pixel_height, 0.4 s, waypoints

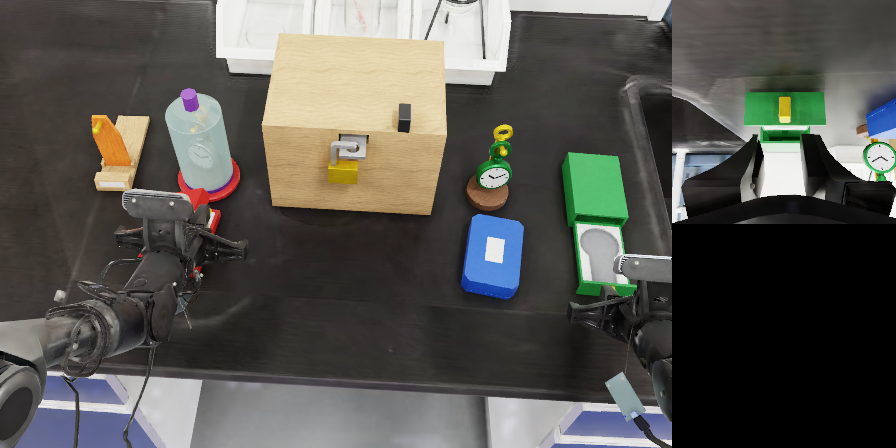R 370 754 404, 9 61 79, -99 0 12, 25. L -186 727 516, 14 40 91, -99 2 14, 0. Camera 816, 0 82 57, 100 0 0

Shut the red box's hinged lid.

R622296062500500500499 L214228061499502503500
